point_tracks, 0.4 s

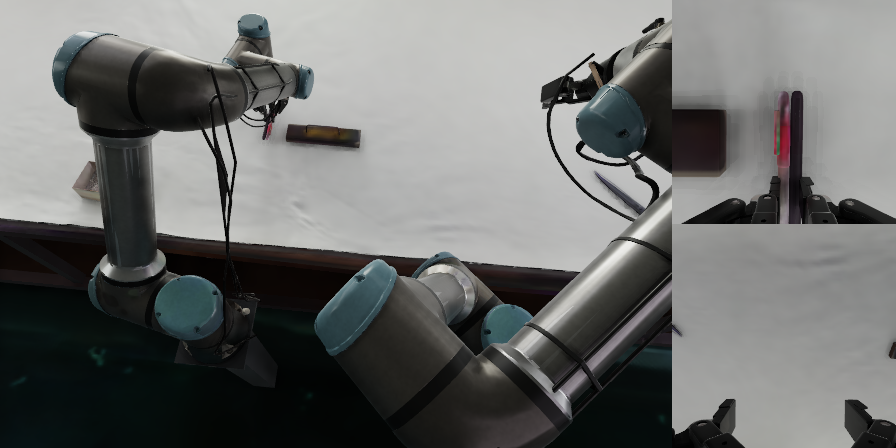R 427 -217 710, 4 -3 100, -100 -8 4, 88. L -207 -334 1215, -2 47 88, -100 -9 2, 18. Camera 954, 2 -47 -88
0: (613.9, 83.6, 0.590)
1: (600.0, 107.3, 0.708)
2: (539.9, 103.1, 0.712)
10: (264.4, 87.0, 1.110)
11: (263.7, 116.6, 1.216)
12: (275.7, 117.7, 1.215)

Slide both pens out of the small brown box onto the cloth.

10: (265.1, 91.5, 1.124)
11: (267.2, 120.6, 1.230)
12: (273.4, 121.1, 1.229)
